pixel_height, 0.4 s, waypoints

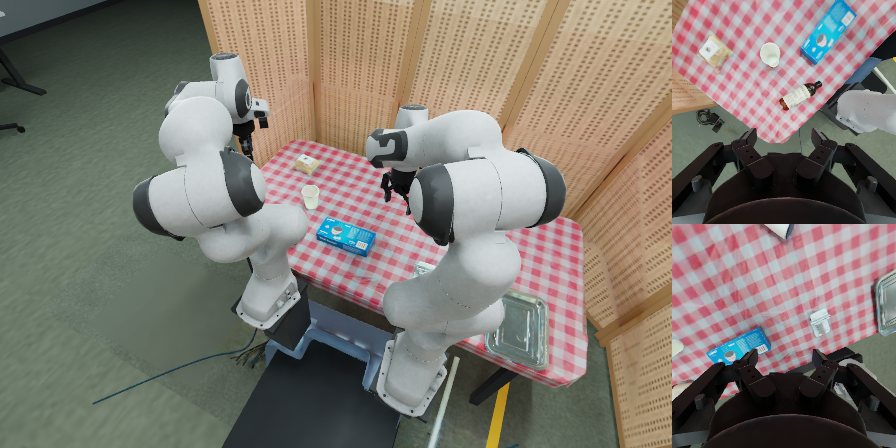R 202 791 760, -1 99 -16, 65 -11 -75, 85. L -287 694 893, 1 100 2, 24 2 -97, 85. Camera 1030, 0 76 65, 100 0 0

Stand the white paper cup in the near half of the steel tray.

R378202208494455505500 L232156339497478501500
